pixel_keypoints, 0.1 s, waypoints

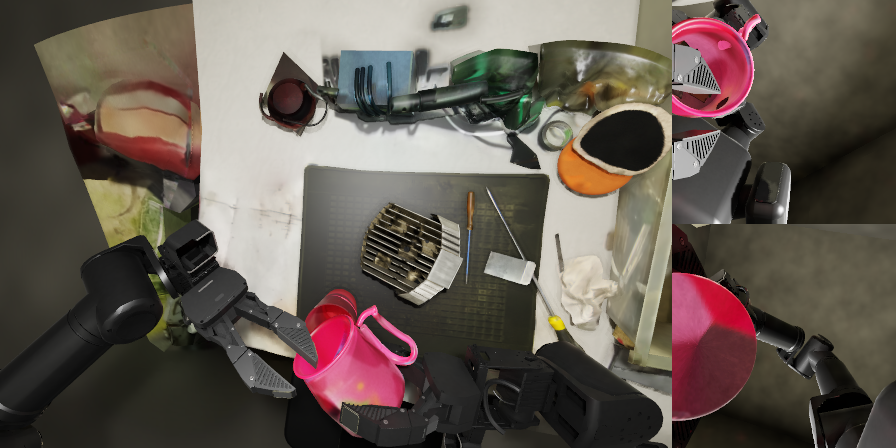R -2 201 405, -99 -11 -3, 0 25 -97, 96. L -44 177 373, 80 47 -37, -60 57 -56, 36. Camera 713, -12 3 -99

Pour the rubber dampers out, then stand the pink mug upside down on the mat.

R591749535504708489504770594 L377610578421714589453659589
